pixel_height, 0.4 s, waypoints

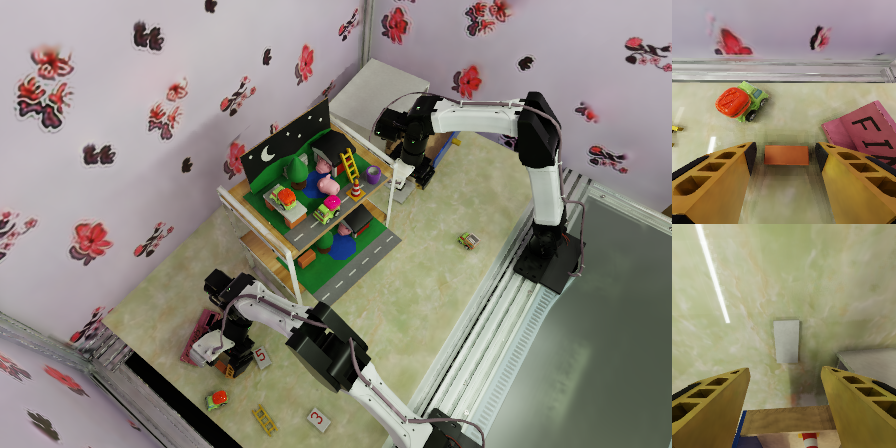R 191 942 718, 0 100 4, -80 -2 59, 69. L -267 1000 236, -44 71 -55, -80 -2 60, 61. Camera 1024, 0 86 52, 100 0 0

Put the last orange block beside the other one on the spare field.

R404181064495498499501 L221364017498500499499
